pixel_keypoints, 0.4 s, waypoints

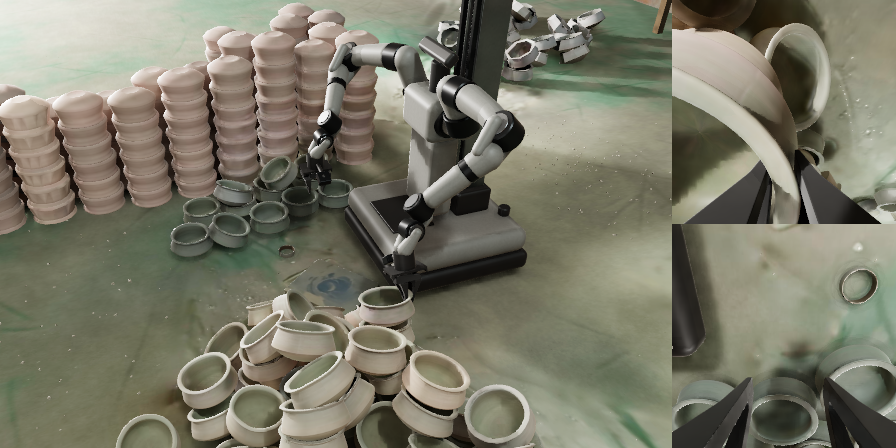R -70 -121 2119, -1 83 56, -94 19 -28, 44. L 194 201 1645, 12 96 26, 94 -20 28, 13. Camera 1334, 0 -83 -56

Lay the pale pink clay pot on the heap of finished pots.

R479402500490446501470450499 L566559503581617506559625500
